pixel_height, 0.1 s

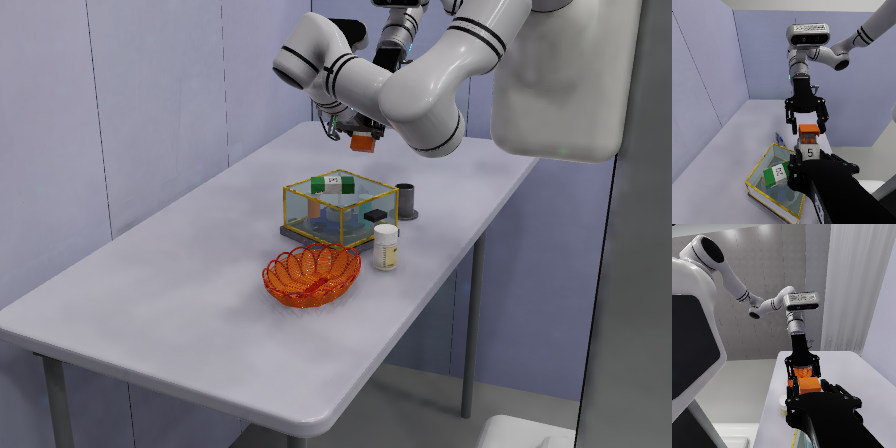R 59 345 1326, -28 43 -86, -94 4 33, 47. L 48 383 1291, 27 54 79, 95 0 -32, 36. Camera 592, 0 39 92, 100 -1 0

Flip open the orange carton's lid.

R368103250538498492501 L364132209500500500494
